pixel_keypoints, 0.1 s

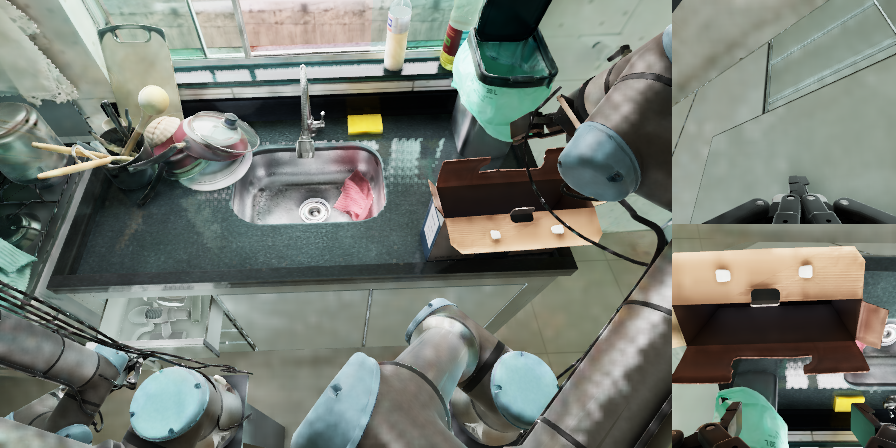R 353 -148 669, 0 6 100, -100 3 0, 88. L -509 349 1030, 45 -24 86, -83 -46 31, 0. Camera 917, -2 -53 -85

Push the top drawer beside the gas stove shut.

R748337500735370500671374500 L269718514309679512314684512
